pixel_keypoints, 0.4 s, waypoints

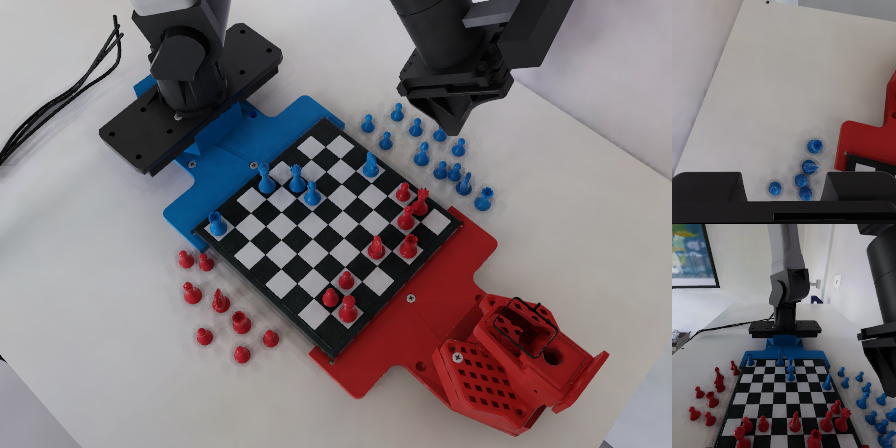R 117 -104 612, 52 60 61, -48 79 -38, 17. Camera 560, 0 -45 -89

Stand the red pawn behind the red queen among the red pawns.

R503264447578398440556438440
